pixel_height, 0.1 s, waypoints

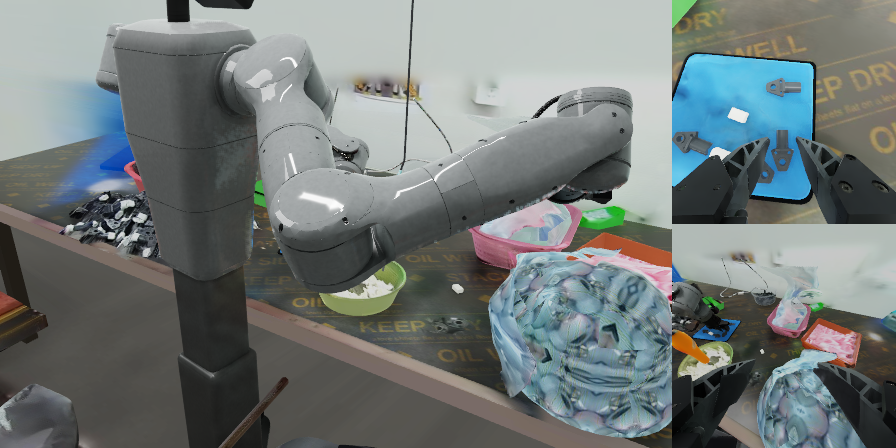R 328 311 807, 18 56 81, 98 0 -21, 79. L 47 603 1244, 8 93 36, 97 0 -23, 34. Camera 626, 0 40 92, 100 0 0

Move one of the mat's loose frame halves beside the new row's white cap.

L355247017501499500470
